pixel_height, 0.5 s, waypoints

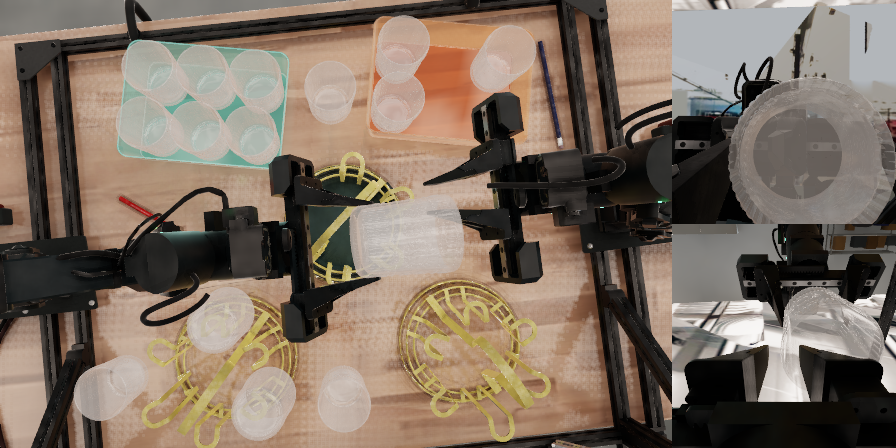R 104 471 47, -98 -13 -11, 11 0 -99, 25. L 33 469 3, 92 -38 8, 9 0 -100, 70. Camera 799, 1 100 4, 100 -1 0

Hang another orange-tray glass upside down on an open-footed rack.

R473187311500501500505 L337245332501501500487
